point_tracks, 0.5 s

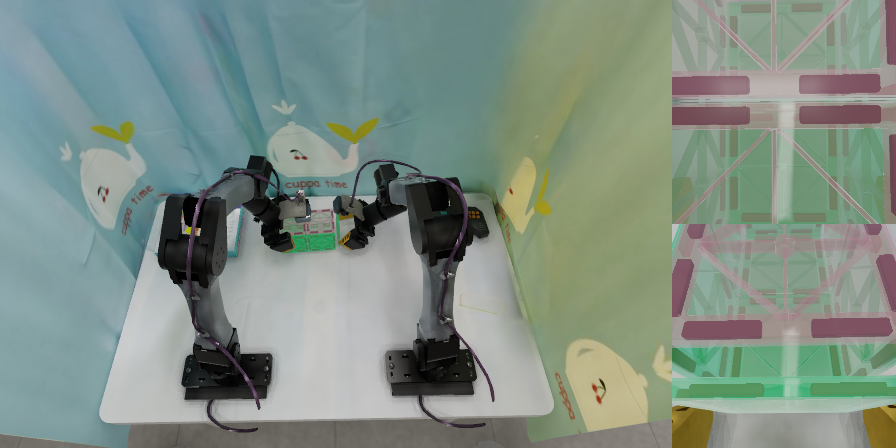R 15 15 1047, -79 39 48, -7 -83 56, 74. L -121 17 1028, 47 46 75, 8 83 -55, 86. Camera 925, -1 -54 -84
0: (378.3, 212.0, 0.989)
1: (342.7, 244.3, 1.021)
2: (340.1, 215.6, 1.073)
10: (263.7, 208.5, 0.937)
11: (291.3, 247.4, 0.998)
12: (290.8, 214.2, 1.057)

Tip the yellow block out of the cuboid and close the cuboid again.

0: (374.1, 212.6, 0.988)
1: (338.8, 244.8, 1.018)
2: (335.5, 217.6, 1.067)
10: (265.8, 208.9, 0.938)
11: (293.6, 246.9, 0.999)
12: (293.5, 215.3, 1.055)
